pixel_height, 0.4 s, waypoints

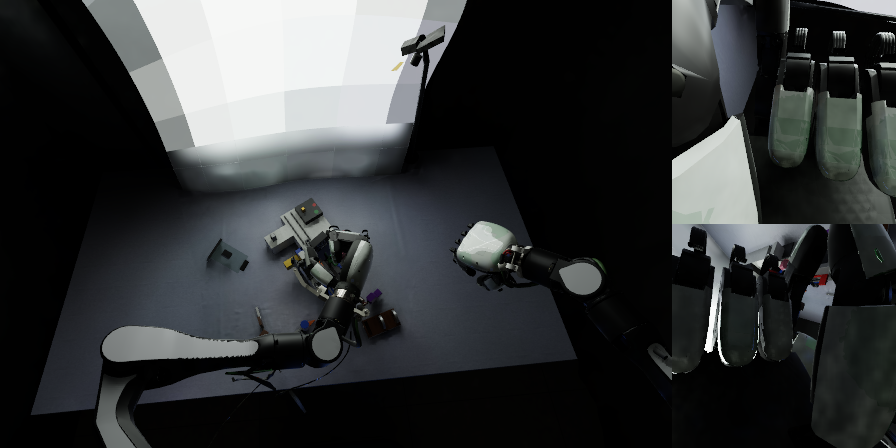R 296 758 254, -39 81 -43, 62 -12 -78, 7, tips 51 89 62, 56 59 68, 21 75 0, 32 74 -16, 44 72 -32. L -32 728 325, -42 69 58, 73 -12 67, 39, tips 36 -105 68, 39 -44 76, 15 -76 5, 31 -74 -7, 46 -73 -20. Camera 953, 0 89 45, 100 0 0

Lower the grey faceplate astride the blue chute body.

R476278196500500500499t500501501i500499501 L334258172500515515461m500500500
